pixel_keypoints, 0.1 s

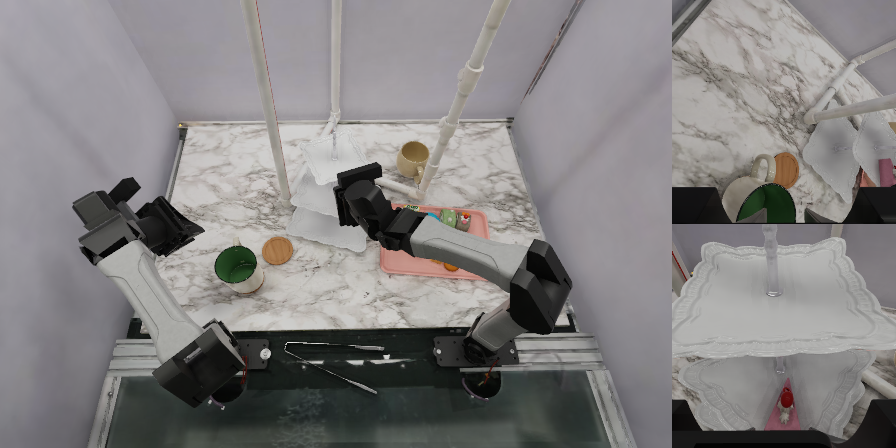R 34 -44 922, -32 -47 82, 93 -30 20, 46. L -308 24 809, 22 -26 94, 77 -55 -33, 32. Camera 961, 0 -49 -87

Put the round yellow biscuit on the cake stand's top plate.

R539505437506470438528461440 L324544500369506499352527501
